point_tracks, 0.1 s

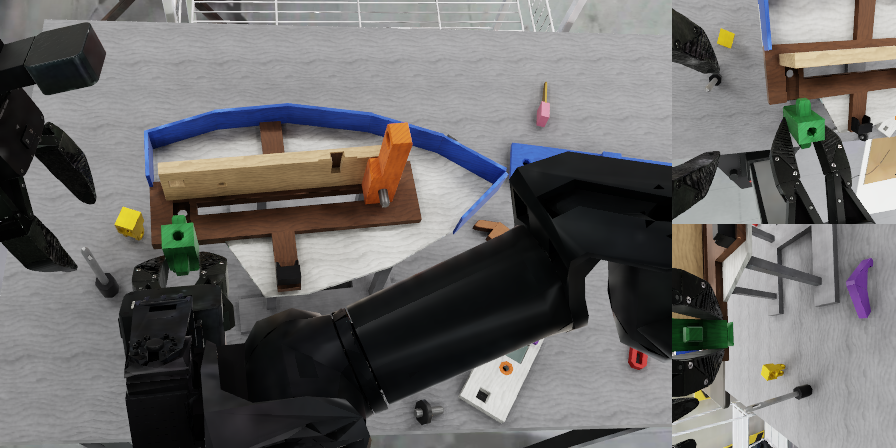R -152 38 710, -15 -34 93, -99 9 -13, 30. L -248 13 702, 30 62 72, 2 76 -65, 80. Camera 867, 8 -40 -91
0: (177.7, 318.2, 0.598)
1: (209.0, 259.8, 0.713)
2: (158.4, 264.8, 0.706)
10: (7.9, 153.2, 0.615)
11: (73.2, 278.3, 0.670)
12: (95.0, 200.2, 0.735)

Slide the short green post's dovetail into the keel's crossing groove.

0: (176.7, 309.6, 0.600)
1: (193.1, 254.1, 0.713)
2: (172.8, 256.0, 0.710)
10: (8.1, 153.3, 0.615)
11: (73.3, 278.5, 0.670)
12: (95.2, 200.3, 0.735)
